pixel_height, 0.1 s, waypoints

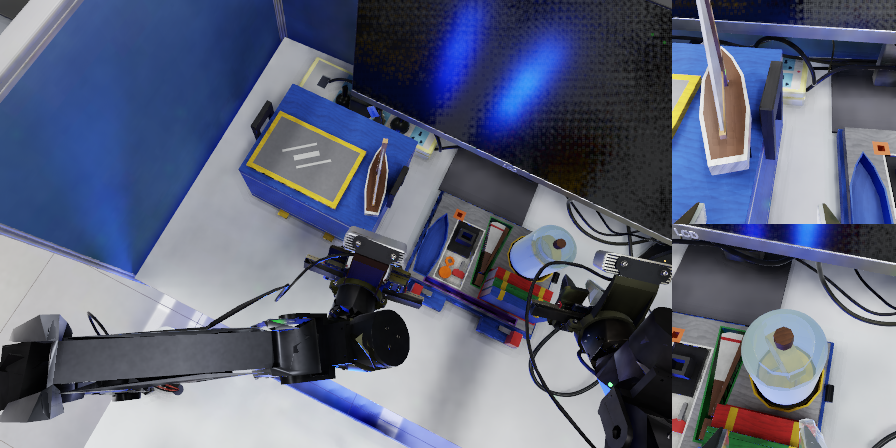R 331 606 87, 14 68 72, 97 4 -23, 27. L 59 638 155, 32 39 86, 94 1 -35, 45. Camera 828, 0 96 28, 100 0 0

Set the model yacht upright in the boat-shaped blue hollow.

R580296233487515502499 L368231189502482499499
